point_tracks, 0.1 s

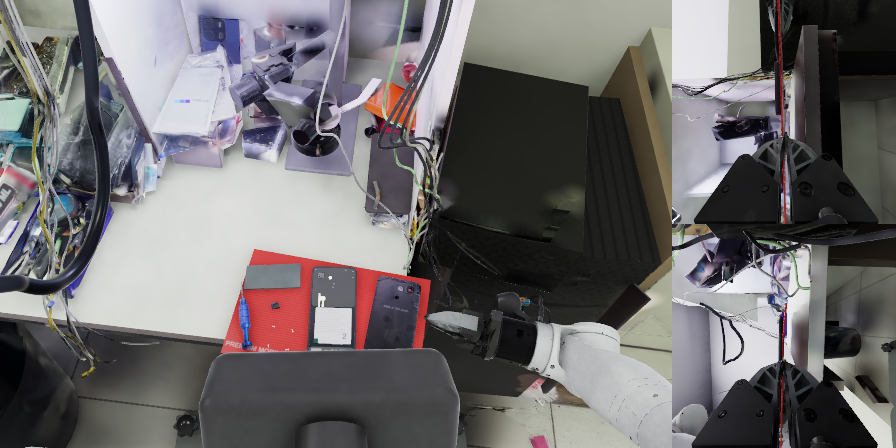R 145 149 897, -96 -23 14, -1 53 84, 2. L -75 214 855, 38 -77 51, -2 54 84, 2. Camera 872, 2 -53 -85
0: (501.9, 337.0, 0.881)
1: (427.5, 314.8, 0.888)
2: (425.6, 320.1, 0.907)
10: (250.7, 440.7, 0.794)
11: (287.2, 366.6, 0.864)
12: (286.4, 361.9, 0.845)

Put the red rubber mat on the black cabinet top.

0: (515.5, 348.0, 0.853)
1: (439.6, 320.3, 0.865)
2: (437.5, 325.3, 0.882)
10: (253.1, 434.6, 0.780)
11: (295.1, 361.9, 0.847)
12: (294.5, 357.5, 0.831)
